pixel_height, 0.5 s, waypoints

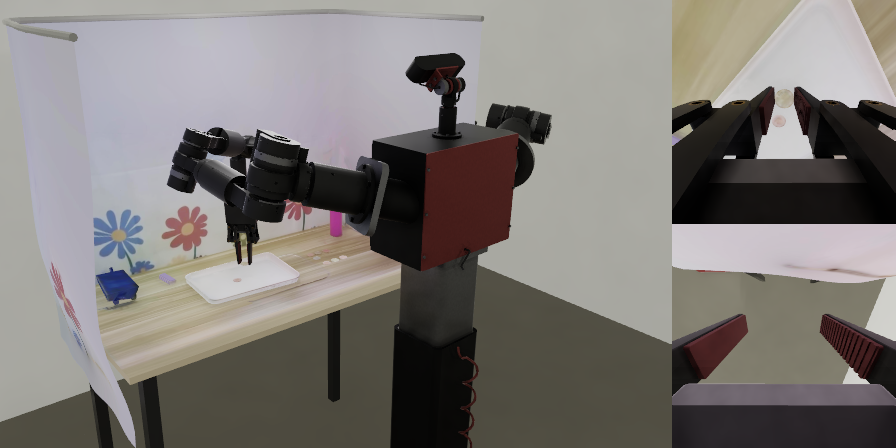R 260 708 2157, -1 100 0, -63 -1 77, 86. L -281 796 1871, 1 100 4, 99 0 -15, 25. Camera 848, 0 34 94, 100 0 0

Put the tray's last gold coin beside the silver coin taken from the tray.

R412203139500500500500 L305245057528510494496
